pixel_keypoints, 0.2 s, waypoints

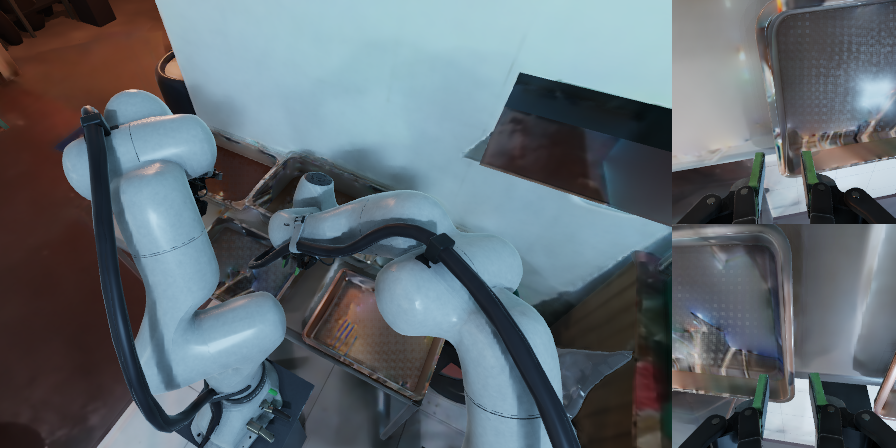R -133 128 1070, -27 69 67, 87 48 -14, 38. L -465 -14 1173, -5 81 58, 85 34 -40, 35. Camera 1066, 0 -60 -80

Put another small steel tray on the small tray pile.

R464524500447556501465572499 L349445507365497503352489508
